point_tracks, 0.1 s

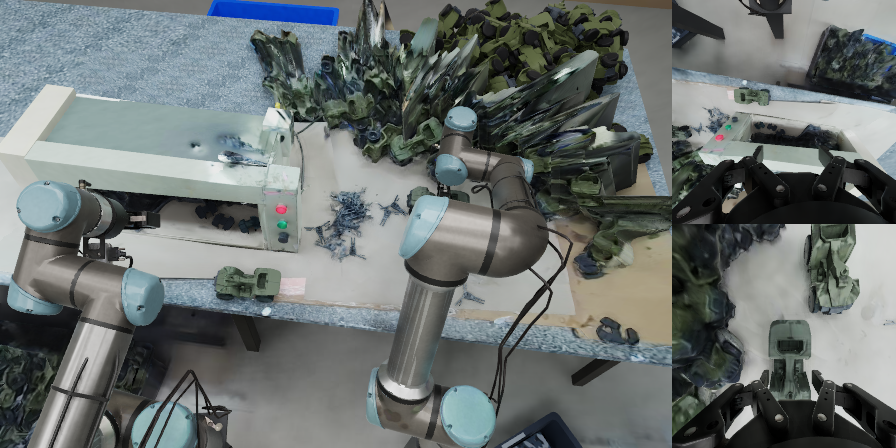R 309 -91 1469, 0 54 84, -16 83 -53, 70. L -420 1 1015, -2 9 100, -100 4 -2, 88. Camera 1269, 0 -54 -84
0: (447.6, 167.6, 1.369)
1: (440.6, 181.4, 1.494)
2: (439.3, 205.7, 1.445)
10: (105.4, 218.7, 0.895)
11: (105.2, 225.5, 1.014)
12: (157.9, 223.5, 1.016)

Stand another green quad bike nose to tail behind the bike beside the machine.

0: (446.9, 169.3, 1.376)
1: (440.0, 184.1, 1.498)
2: (438.9, 206.0, 1.454)
